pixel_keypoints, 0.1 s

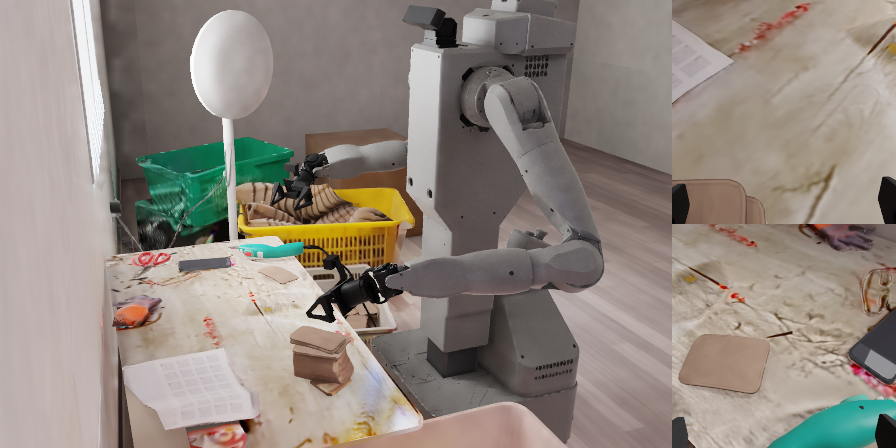R -169 -64 2327, -46 66 -59, -86 -18 47, 89. L -40 200 1716, -77 34 53, 46 -27 85, 89. Camera 919, 0 -94 -34

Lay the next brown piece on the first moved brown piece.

R467437500 L527610486498617488476645484
